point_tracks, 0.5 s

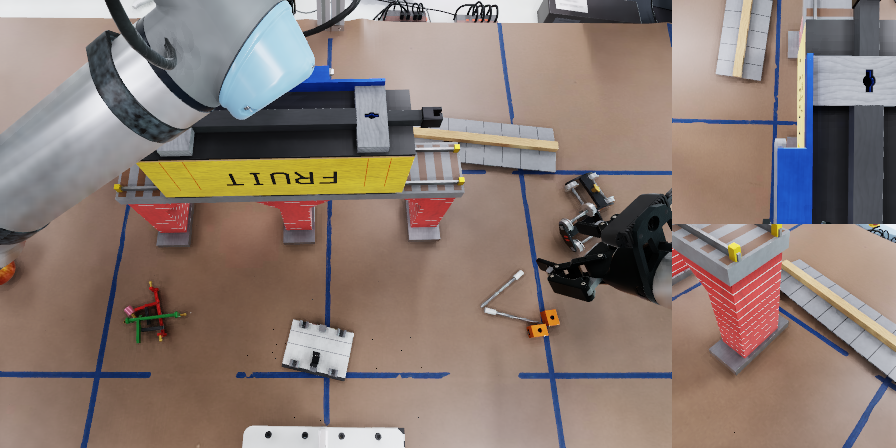R 349 33 682, -34 -18 92, 76 -62 16, 87. L -64 -207 539, -2 34 94, 3 94 -34, 36. Camera 806, 1 -35 -94
0: (632.4, 265.1, 0.571)
1: (534.6, 266.7, 0.673)
2: (581.1, 223.6, 0.691)
10: (273.2, -28.6, 0.427)
11: (284.5, 75.9, 0.530)
12: (285.1, 39.7, 0.549)

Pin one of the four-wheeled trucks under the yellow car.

0: (684.4, 259.6, 0.645)
1: (595.5, 264.1, 0.759)
2: (643.4, 231.2, 0.768)
10: (273.5, -27.4, 0.427)
11: (284.7, 76.7, 0.530)
12: (285.3, 40.7, 0.549)
